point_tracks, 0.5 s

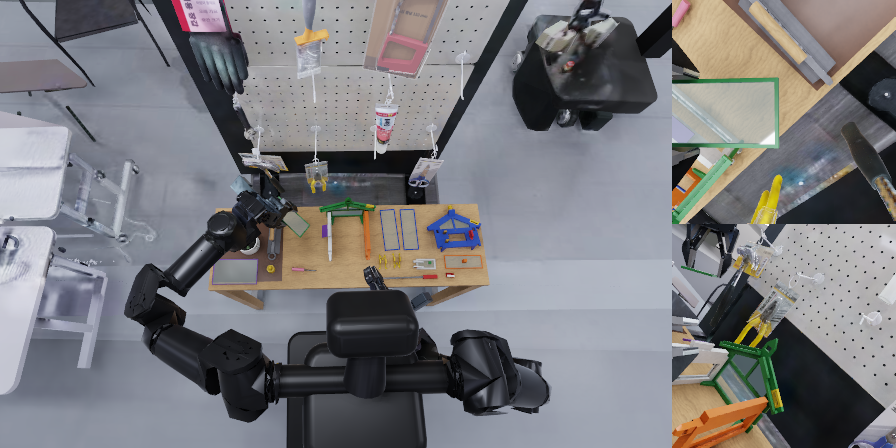R 107 148 1111, -39 -82 42, 62 10 78, 16. L -155 -25 1161, 32 11 94, 63 -77 -13, 51. Camera 1354, 0 -32 -95
0: (388.3, 308.0, 1.061)
1: (367.5, 272.2, 1.097)
2: (374.0, 272.2, 1.125)
10: (269.5, 211.0, 1.047)
11: (294.6, 207.7, 1.156)
12: (281.0, 224.7, 1.165)

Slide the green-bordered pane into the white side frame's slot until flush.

0: (388.2, 308.0, 1.061)
1: (367.5, 272.2, 1.098)
2: (373.8, 272.2, 1.125)
10: (287.2, 217.5, 1.050)
11: (311.1, 218.1, 1.154)
12: (304.3, 224.3, 1.163)
